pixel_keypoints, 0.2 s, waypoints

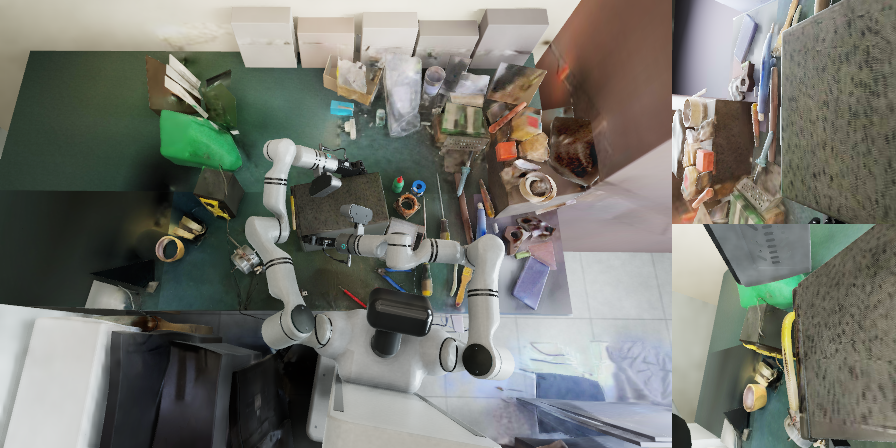R -87 49 1198, -76 -4 65, 65 13 75, 0. L 89 -160 1254, 75 10 65, -65 31 70, 0. Camera 1403, -1 -28 -96

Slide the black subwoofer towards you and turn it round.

R501526503469520502473521502 L503420499529437498533433498
